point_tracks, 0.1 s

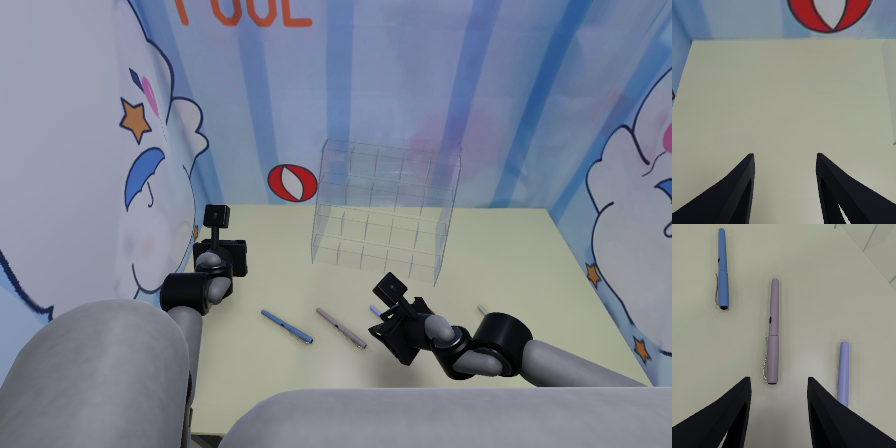R 84 194 637, -56 15 81, 64 -54 54, 35. L -223 51 733, 4 -22 98, 100 3 -3, 39. Base. Camera 701, 0 -70 -72
0: (429.0, 332.1, 0.540)
1: (371.3, 335.4, 0.622)
2: (387.7, 315.3, 0.652)
10: (213.1, 265.7, 0.616)
11: (248.0, 247.8, 0.732)
12: (221.6, 246.9, 0.734)
base: (0.000, 0.000, 0.000)

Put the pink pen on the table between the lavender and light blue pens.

0: (433.7, 329.0, 0.533)
1: (374.8, 332.2, 0.617)
2: (391.5, 311.6, 0.646)
10: (213.1, 265.8, 0.616)
11: (248.3, 247.9, 0.732)
12: (221.3, 246.9, 0.734)
